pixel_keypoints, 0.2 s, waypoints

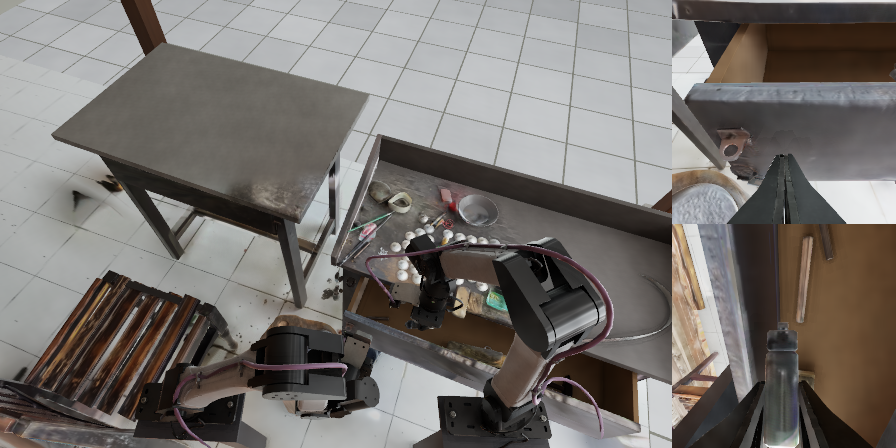R 208 235 904, -5 70 71, 38 -65 66, 21. L 59 289 936, 35 -50 79, 93 31 -21, 0. Camera 881, 0 -57 -82

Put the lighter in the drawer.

R593618550581663553583653537 L507733500527676500520671500
